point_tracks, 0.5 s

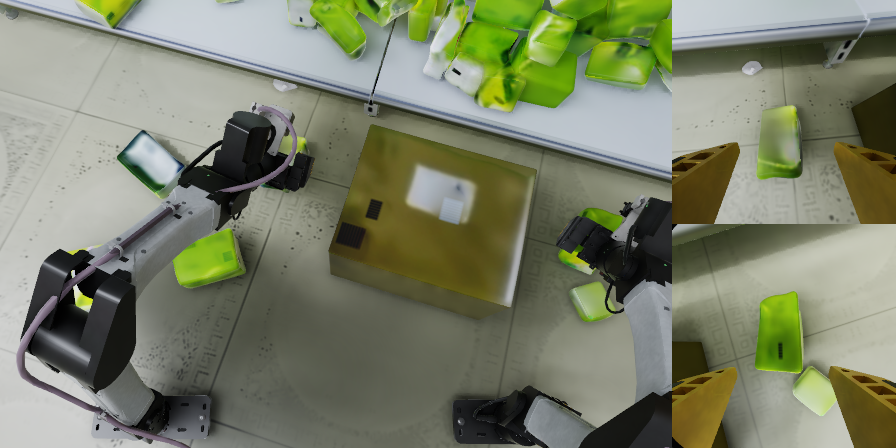R 464 46 810, 28 -10 95, 83 53 -18, 94. L -107 -136 864, 26 -39 88, 93 35 -12, 93. Camera 891, 0 -32 -95
0: (622.4, 262.8, 0.695)
1: (571.0, 232.9, 0.821)
2: (631.9, 268.1, 0.800)
10: (251.3, 169.7, 0.758)
11: (306.6, 161.1, 0.857)
12: (251.2, 141.0, 0.870)

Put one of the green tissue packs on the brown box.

0: (622.4, 262.6, 0.695)
1: (570.9, 232.8, 0.821)
2: (631.8, 267.9, 0.799)
10: (249.7, 175.0, 0.776)
11: (302.8, 168.6, 0.878)
12: (248.0, 149.2, 0.891)
